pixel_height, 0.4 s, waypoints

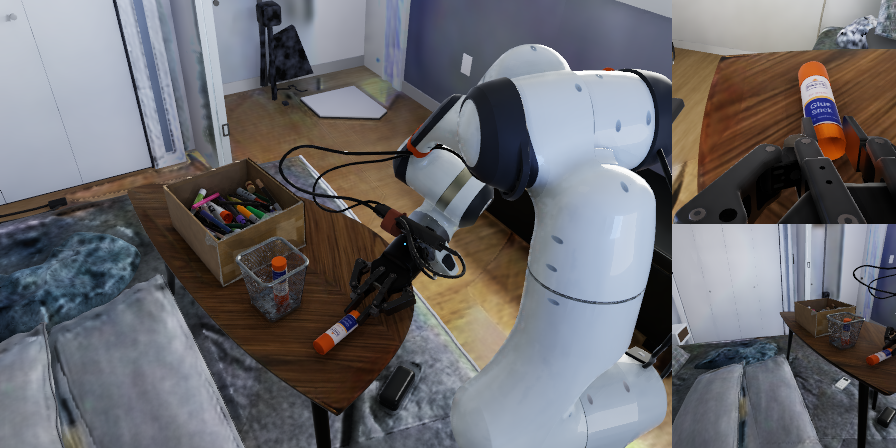R 41 715 650, -66 35 -67, -72 -1 70, 26. Camera 739, 0 62 78, 100 -1 0

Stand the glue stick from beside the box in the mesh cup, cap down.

R317268148541504457474
